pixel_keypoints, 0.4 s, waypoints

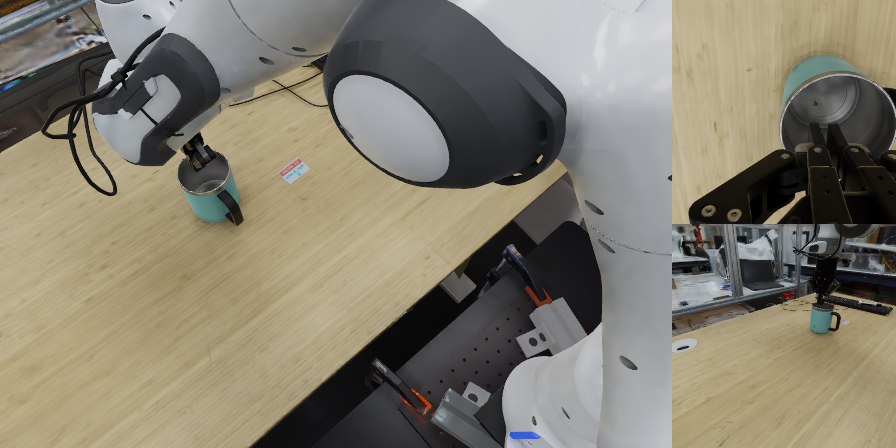R -234 -105 852, -2 44 90, 65 69 -32, 9. Camera 842, 0 -46 -89

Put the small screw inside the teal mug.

R319320382331375408356422386
